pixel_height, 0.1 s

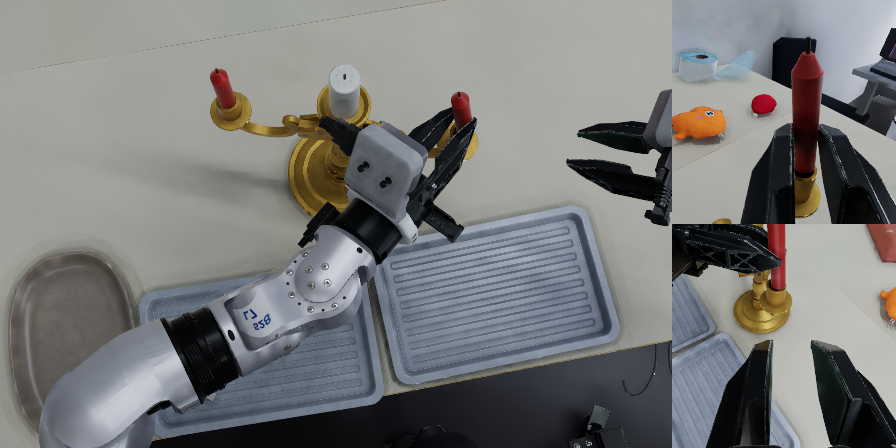R 195 612 202, -79 50 35, 40 0 91, 22. L 98 626 230, 64 4 77, 76 -18 -62, 13. Camera 822, 0 97 23, 100 0 0

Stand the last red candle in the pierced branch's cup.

R587151209500500500501 L457127191500500501487
